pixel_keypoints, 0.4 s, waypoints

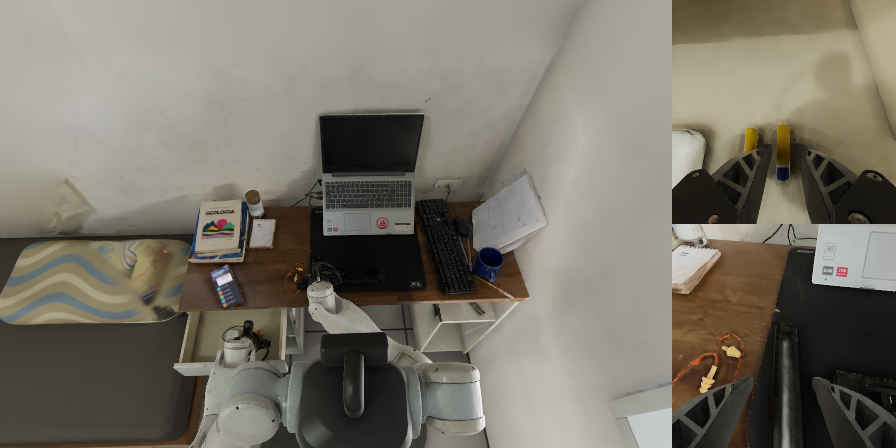R -70 187 1315, -12 -19 97, 99 -13 9, 52. L -299 421 1358, 4 6 100, 100 5 -4, 20. Camera 1239, 0 -56 -83

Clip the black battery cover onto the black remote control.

R484593509473578509490574508 L410678487427666488413665489
